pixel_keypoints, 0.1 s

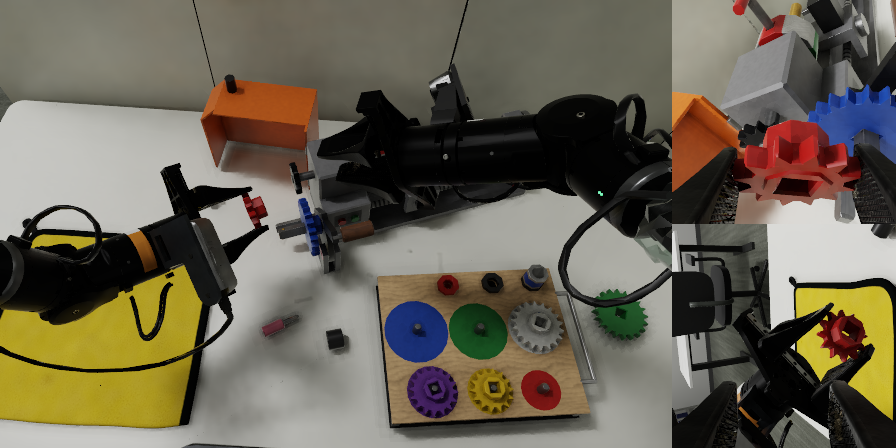R 4 -66 534, -85 -1 52, 44 51 74, 37. L -107 -15 635, 75 -35 55, 39 92 6, 45. Camera 708, 0 -51 -86

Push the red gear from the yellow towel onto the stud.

R616397501491381499517435504 L325566578412530576408510577
